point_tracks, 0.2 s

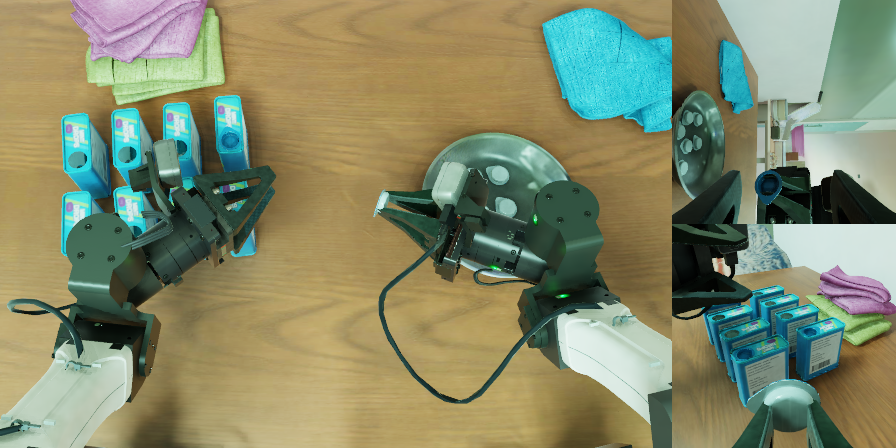R 62 -19 778, -91 -32 24, 39 -87 30, 16. L -77 -41 752, 77 -57 28, 12 -30 -95, 43. Camera 915, 2 -33 -94
0: (499.3, 242.6, 0.749)
1: (386.5, 220.4, 0.773)
2: (398.5, 192.2, 0.784)
10: (167.2, 251.6, 0.719)
11: (263.3, 174.4, 0.722)
12: (262.0, 195.2, 0.782)

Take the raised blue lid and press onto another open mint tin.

0: (480.9, 228.3, 0.741)
1: (365.0, 220.4, 0.744)
2: (367.7, 202.9, 0.751)
10: (187.6, 261.8, 0.717)
11: (291.5, 195.6, 0.711)
12: (293.5, 218.4, 0.770)
